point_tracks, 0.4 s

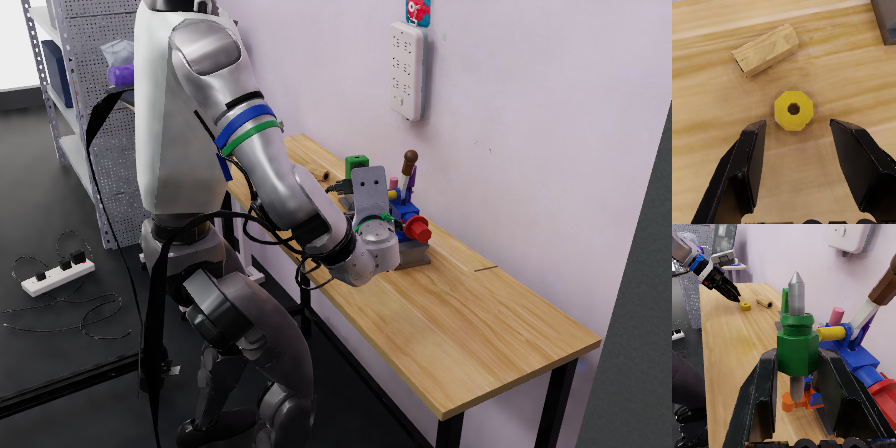R 47 -32 984, -7 -40 91, 99 -12 2, 26. L -119 -120 1342, 70 51 51, 28 46 -84, 45. Camera 585, 0 -88 -48
0: (374.5, 235.2, 0.875)
1: (350.9, 205.9, 0.984)
2: (378.8, 202.5, 0.985)
10: (240.5, 138.5, 1.281)
11: (285.4, 175.7, 1.314)
12: (279.5, 164.4, 1.369)

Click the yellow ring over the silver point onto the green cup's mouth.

0: (374.5, 235.2, 0.875)
1: (358.8, 205.0, 0.984)
2: (371.0, 203.5, 0.985)
10: (237.4, 139.4, 1.282)
11: (281.5, 177.3, 1.317)
12: (275.5, 165.5, 1.372)
